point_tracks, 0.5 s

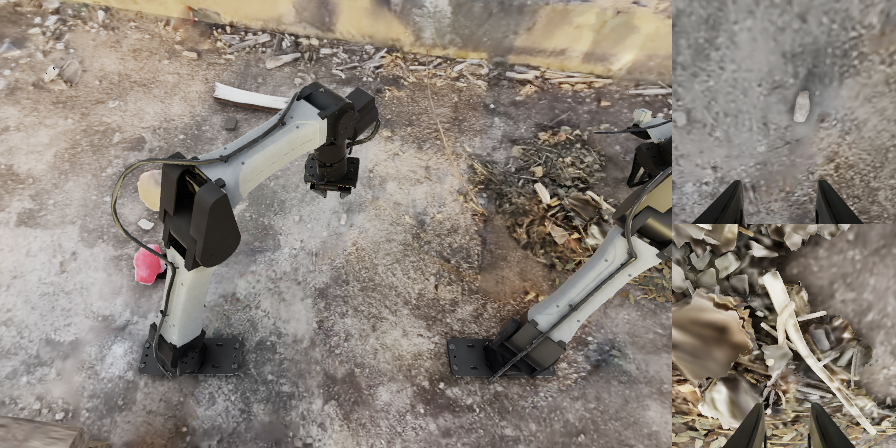R 628 -90 695, 5 45 89, 99 -15 2, 22. L -4 -68 726, 4 44 90, 99 11 -10, 36. Camera 733, -2 -46 -89
0: (691.0, 141.7, 0.588)
1: (629.2, 182.0, 0.695)
2: (648.9, 179.0, 0.696)
10: (331.0, 158.7, 0.618)
11: (346.7, 193.9, 0.723)
12: (321.3, 191.3, 0.728)

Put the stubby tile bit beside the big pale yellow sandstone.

0: (690.9, 141.7, 0.588)
1: (629.2, 182.0, 0.695)
2: (648.8, 179.1, 0.696)
10: (343.5, 162.4, 0.628)
11: (355.8, 198.3, 0.732)
12: (330.8, 194.0, 0.738)
